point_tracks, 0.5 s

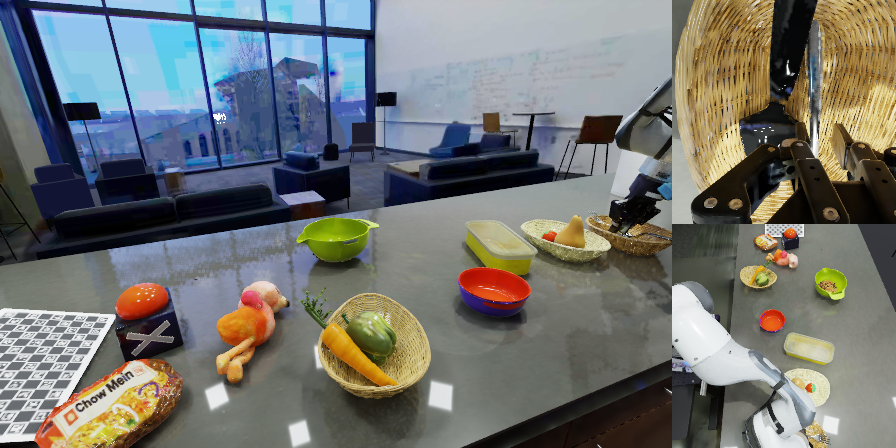R 809 19 929, -16 84 51, -99 -11 -13, 26. Camera 421, -5 -94 -35
0: (645.3, 193.4, 0.867)
1: (625.0, 231.6, 0.932)
2: (611.1, 229.9, 0.926)

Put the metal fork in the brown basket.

0: (646.2, 192.5, 0.864)
1: (625.6, 230.7, 0.929)
2: (611.7, 229.1, 0.923)
